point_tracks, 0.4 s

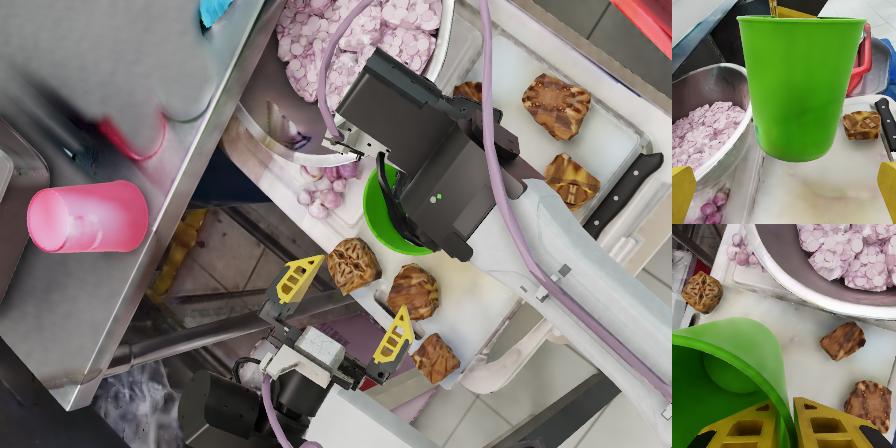R 89 -63 808, -5 -6 100, 35 -94 -4, 7. L 22 67 875, 51 -86 -4, 84 51 -19, 94. Camera 960, -53 5 -85
0: (454.3, 154.4, 0.688)
1: (425.7, 170.0, 0.808)
2: (435.7, 143.3, 0.807)
10: (297.5, 391.0, 0.880)
11: (405.7, 319.9, 0.864)
12: (310.3, 261.1, 0.886)

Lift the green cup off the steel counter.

0: (454.5, 152.6, 0.690)
1: (427.5, 165.6, 0.810)
2: (435.0, 145.6, 0.810)
10: (298.8, 390.9, 0.879)
11: (408.8, 323.0, 0.859)
12: (314.1, 261.3, 0.880)
